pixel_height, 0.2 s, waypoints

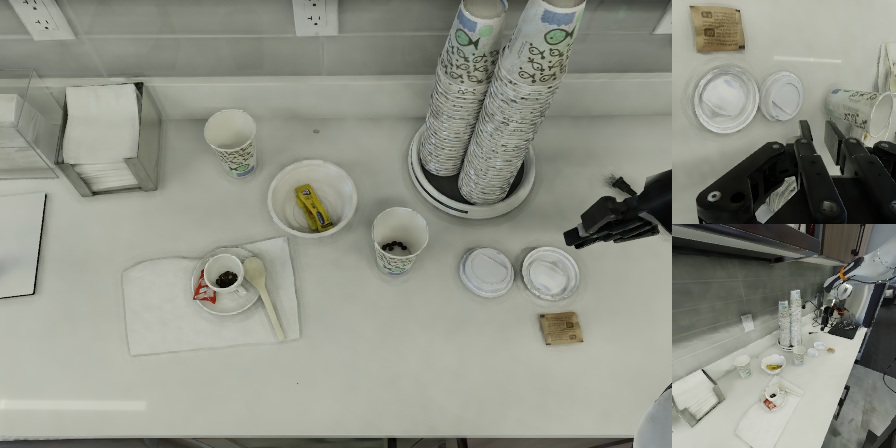R 337 724 338, -60 80 -4, -79 -60 -7, 20. Camera 893, -1 89 45, 100 1 0

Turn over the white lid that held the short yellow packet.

R608234161499506510497
